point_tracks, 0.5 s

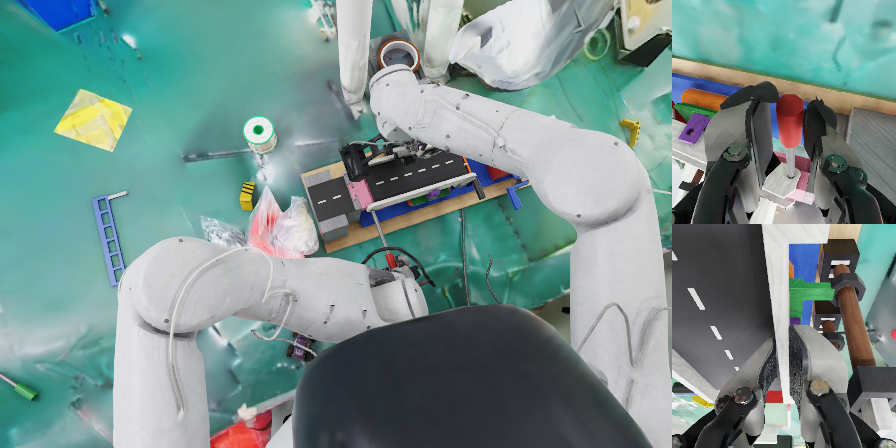R 140 -148 976, 15 18 97, -32 -92 23, 7. L 117 93 931, 16 -13 98, -92 35 20, 16. Camera 1044, 0 -22 -98
0: (402.5, 131.4, 0.859)
1: (405.6, 158.9, 0.973)
2: (401.1, 147.4, 0.979)
10: (392.1, 286.6, 0.814)
11: (386.2, 273.9, 0.934)
12: (403.2, 268.0, 0.927)

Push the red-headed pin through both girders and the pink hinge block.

0: (402.4, 131.4, 0.859)
1: (405.0, 157.4, 0.974)
2: (401.6, 148.9, 0.978)
10: (391.4, 284.8, 0.814)
11: (387.0, 271.2, 0.934)
12: (400.6, 266.3, 0.929)
